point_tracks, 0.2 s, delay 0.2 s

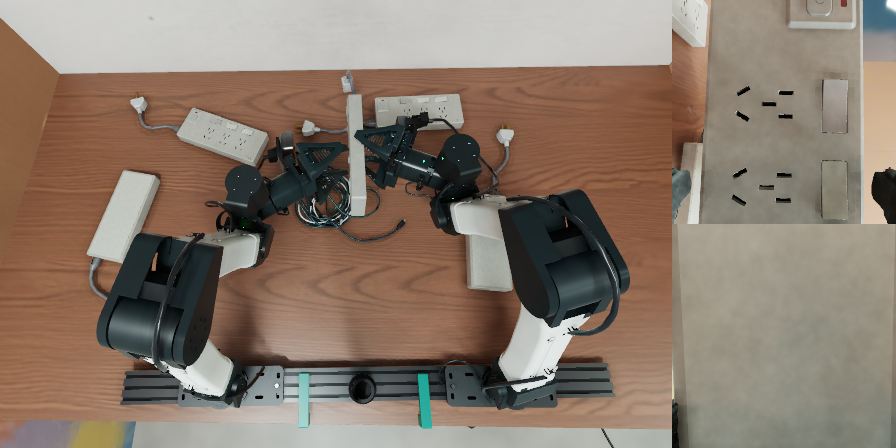R 47 -142 680, -92 -35 15, 3 33 94, 86. L 1 -116 672, 85 -49 16, -2 -35 -94, 92. Camera 788, -3 -32 -95
0: (421.6, 169.8, 0.662)
1: (361.7, 132.8, 0.630)
2: (359.7, 162.6, 0.730)
10: (280.3, 192.8, 0.653)
11: (336.2, 145.4, 0.620)
12: (337.3, 176.2, 0.725)

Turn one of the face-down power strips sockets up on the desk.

0: (421.6, 169.8, 0.662)
1: (361.6, 134.8, 0.636)
2: (359.8, 161.1, 0.724)
10: (285.9, 194.6, 0.652)
11: (343.1, 148.8, 0.618)
12: (343.2, 179.1, 0.724)
